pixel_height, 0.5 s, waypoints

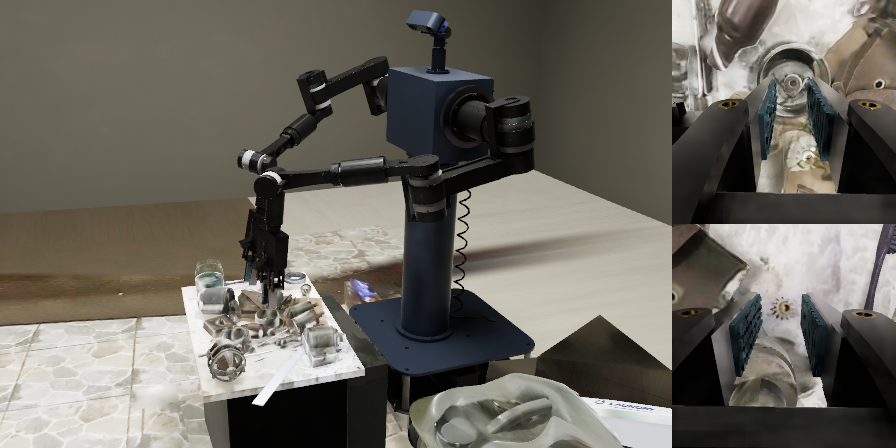R -257 847 1842, -19 98 -10, -49 0 87, 27. L -181 816 1629, -9 100 0, -57 -6 82, 21. Camera 894, 0 34 94, 100 0 0

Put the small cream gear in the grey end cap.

R251281039500503500502 L270301081500500500499
